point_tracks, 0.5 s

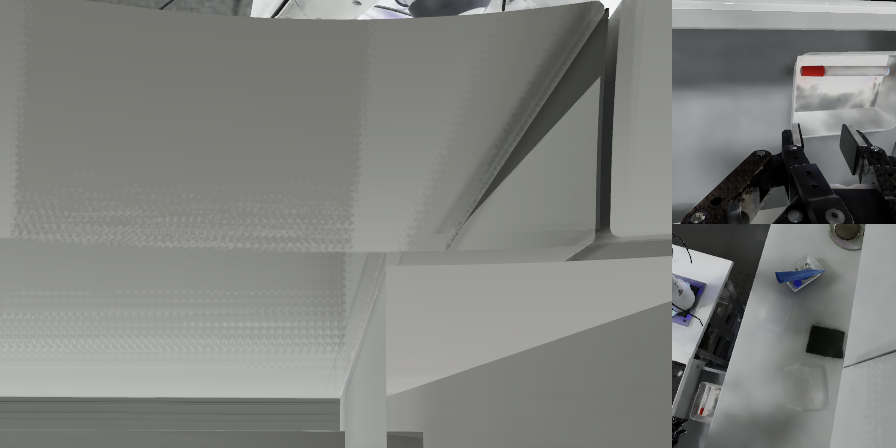R -245 -111 1460, 19 36 91, 98 -6 -18, 35. Camera 1371, 0 -22 -97
0: (170.0, 128.6, 1.351)
1: (180.6, 161.7, 1.465)
2: (210.7, 159.3, 1.455)

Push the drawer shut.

0: (196.6, 60.9, 1.371)
1: (196.3, 110.7, 1.472)
2: (227.1, 109.2, 1.468)
